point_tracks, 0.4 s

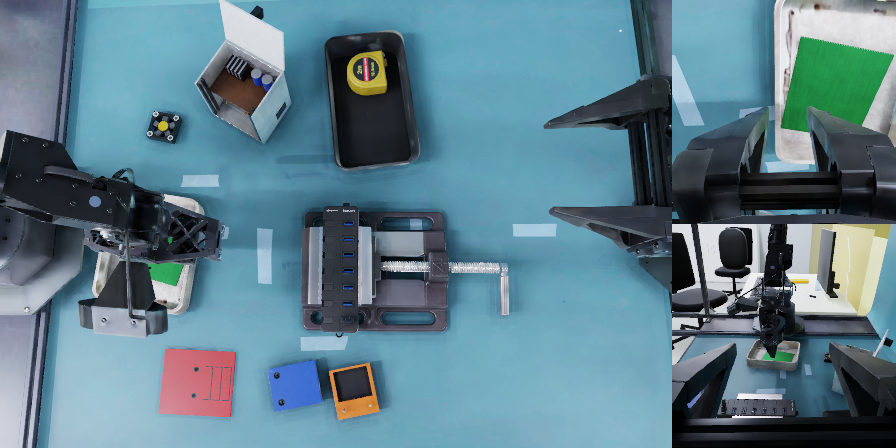R 199 -49 500, -100 0 0, 0 -98 19, 70. L -206 29 759, 3 22 97, -100 -8 5, 27. Camera 806, -3 -22 -98
0: (710.6, 166.3, 0.500)
1: (573.4, 218.2, 0.492)
2: (565.4, 116.8, 0.509)
10: (143.5, 226.2, 0.642)
11: (158.4, 244.9, 0.760)
12: (194.2, 248.1, 0.757)

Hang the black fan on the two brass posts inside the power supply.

0: (710.4, 166.3, 0.500)
1: (573.4, 218.3, 0.492)
2: (565.2, 116.9, 0.509)
10: (130.5, 182.8, 0.641)
11: (141.2, 232.3, 0.751)
12: (195.6, 200.4, 0.759)
